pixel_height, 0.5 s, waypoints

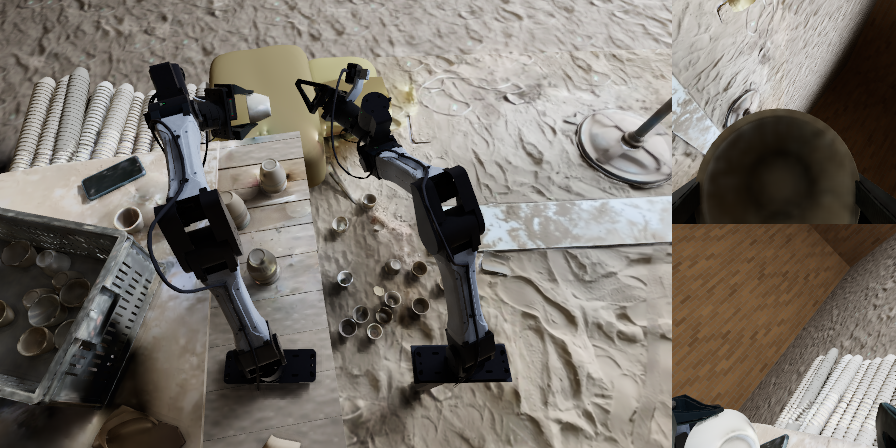R -69 621 681, -76 -17 62, 34 72 61, 98. L -210 638 634, 61 48 63, -2 -79 62, 68. Camera 892, -2 88 47, 100 2 0

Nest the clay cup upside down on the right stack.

R295102258507484516500 L262108252491507475498
